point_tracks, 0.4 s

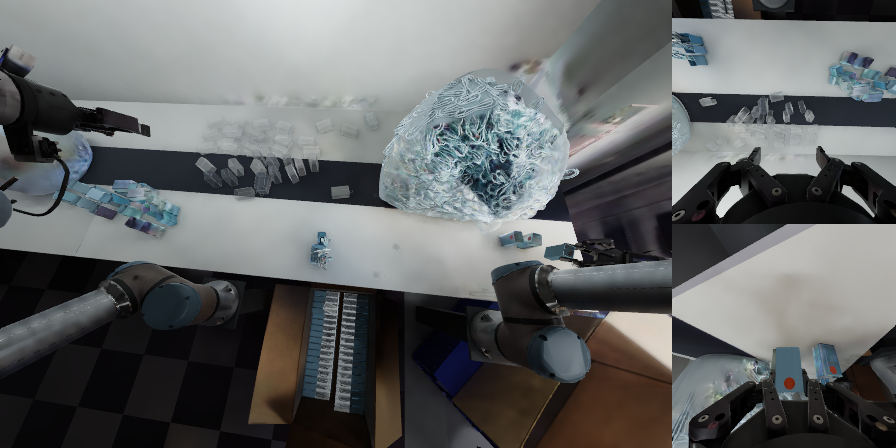R 751 93 662, -75 -19 64, -44 86 -26, 42. L -469 -212 463, 10 -17 98, -99 -7 9, 88. Camera 1432, -5 -32 -95
0: (626.8, 264.0, 0.585)
1: (567.1, 244.2, 0.670)
2: (564.4, 261.2, 0.654)
10: (53.9, 111.5, 0.345)
11: (110.1, 130.6, 0.468)
12: (152.3, 131.7, 0.458)

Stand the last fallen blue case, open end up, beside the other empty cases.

0: (623.9, 264.6, 0.590)
1: (564.2, 250.1, 0.669)
2: (563.3, 256.1, 0.663)
